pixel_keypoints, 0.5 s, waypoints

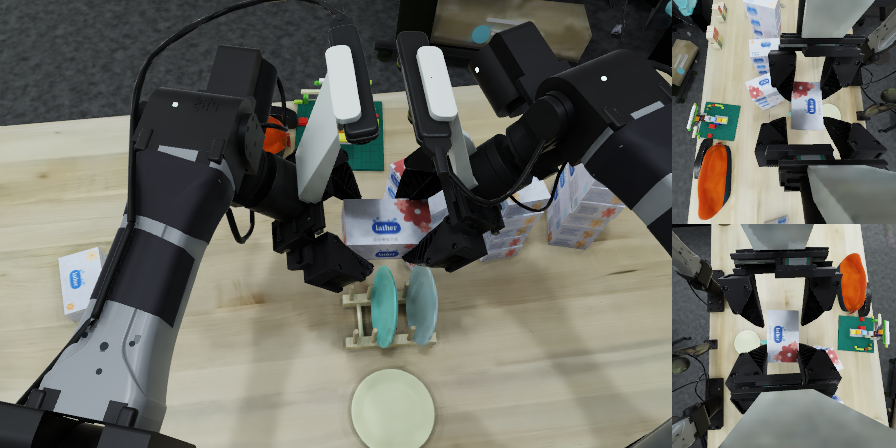R 77 5 610, -63 45 64, -11 -86 50, 55. L 29 4 602, 68 30 67, 11 86 -50, 80. Camera 768, 0 -49 -87

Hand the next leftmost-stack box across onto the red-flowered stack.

R697415492605507518609440507 L288587503403616543355524527
